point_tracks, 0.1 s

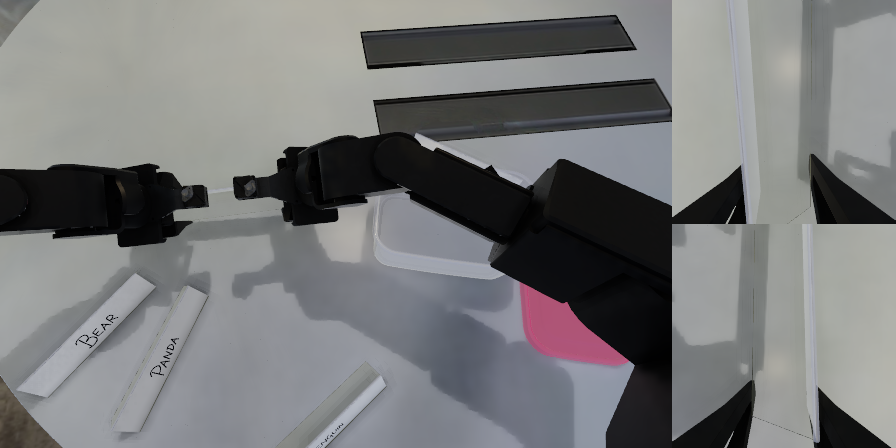R -75 -44 539, -51 8 85, -12 -99 2, 40. L -234 -24 536, 26 -1 97, 11 99 -2, 40. Camera 562, 2 -39 -92
0: (324.8, 180.9, 0.436)
1: (289.2, 214.6, 0.538)
2: (284.6, 176.1, 0.540)
10: (114.3, 204.8, 0.420)
11: (184.4, 228.0, 0.535)
12: (180.7, 189.1, 0.537)

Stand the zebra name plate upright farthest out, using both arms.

0: (321.3, 147.0, 0.455)
1: (288.2, 170.1, 0.560)
2: (287.8, 157.6, 0.560)
10: (119.9, 154.2, 0.440)
11: (185.5, 174.3, 0.556)
12: (184.8, 161.7, 0.556)
